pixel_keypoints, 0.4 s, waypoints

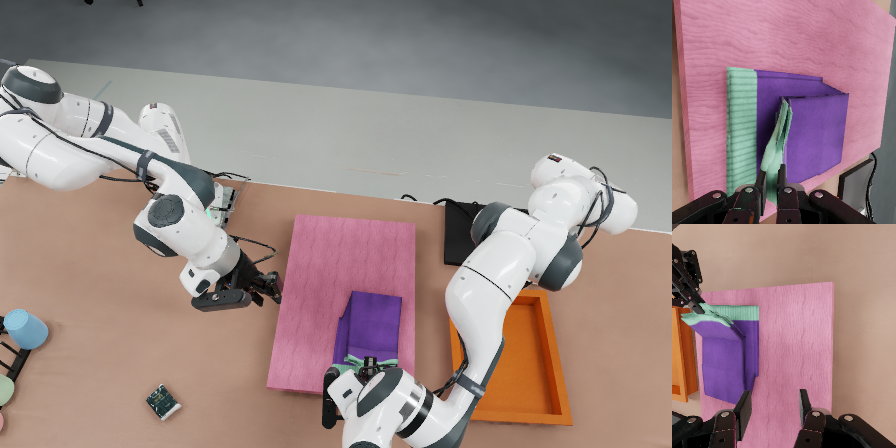R -151 170 1156, 41 55 73, -91 17 38, 45. L 80 342 1202, 9 -15 99, 4 -99 -15, 12. Camera 1334, 0 -57 -82

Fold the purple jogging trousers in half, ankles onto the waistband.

R405574500447610499420615501 L530756508531713507531725506
